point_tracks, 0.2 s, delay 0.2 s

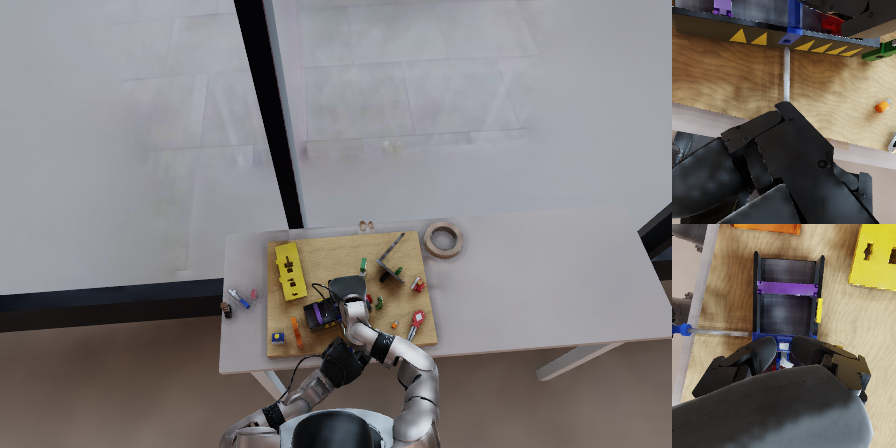R 7 206 1144, -17 55 82, -38 -80 46, 13, tips -11 67 125, -10 88 122, -47 34 57. L 39 324 1108, 26 12 96, 87 -46 -18, 11, tips 22 69 118, 26 87 123, 51 33 44. Camera 1173, -2 -49 -87
0: (347.6, 284.1, 1.046)
1: (341.3, 310.7, 1.136)
2: (336.3, 299.2, 1.151)
3: (-0.011, 0.067, 0.125)
4: (-0.010, 0.088, 0.122)
5: (-0.047, 0.034, 0.057)
10: (339.4, 364.3, 0.993)
11: (357.4, 353.0, 1.105)
12: (346.4, 358.0, 1.111)
13: (0.022, 0.069, 0.118)
14: (0.026, 0.087, 0.123)
15: (0.051, 0.033, 0.044)

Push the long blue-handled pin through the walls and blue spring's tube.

0: (347.6, 285.4, 1.055)
1: (340.3, 309.8, 1.148)
2: (337.3, 302.9, 1.157)
3: (-0.011, 0.067, 0.124)
4: (-0.011, 0.089, 0.123)
10: (339.4, 364.3, 0.994)
11: (355.4, 353.8, 1.107)
12: (348.3, 357.1, 1.110)
14: (0.027, 0.087, 0.123)
